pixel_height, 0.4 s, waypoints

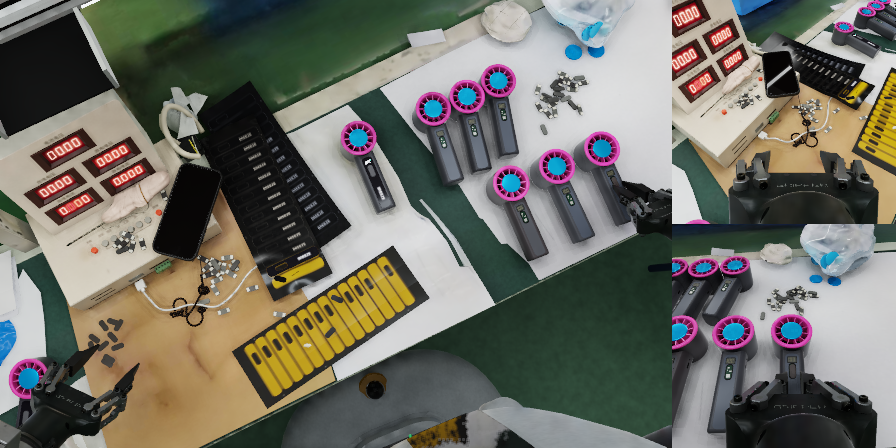R 458 960 299, -24 72 66, 94 0 35, 15. L -299 865 27, 27 74 62, 92 0 -40, 61. Camera 1010, 0 97 24, 100 0 0

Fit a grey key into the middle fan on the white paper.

R626186064500500500501 L115358144500499500501
